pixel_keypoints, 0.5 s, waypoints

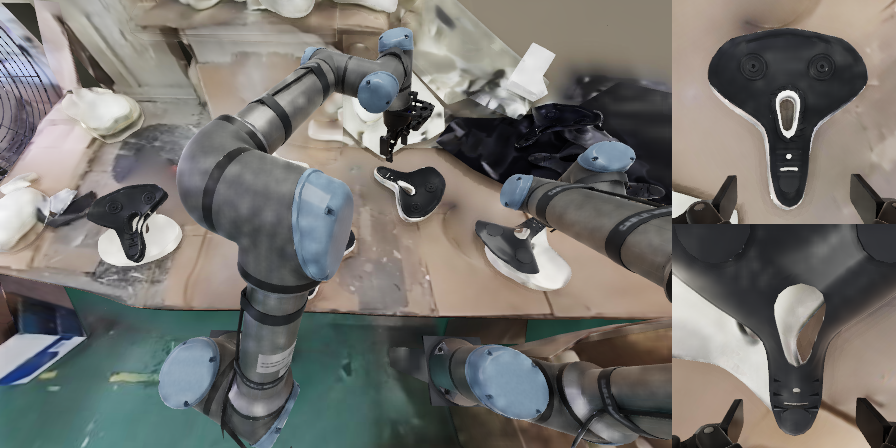R 649 -10 754, 29 41 87, -51 -70 50, 88. L 198 -230 765, 22 55 80, -62 71 -32, 87. Camera 759, 0 -46 -89

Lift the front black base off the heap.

R712482566707521564681490553 L560345500551412498570379502
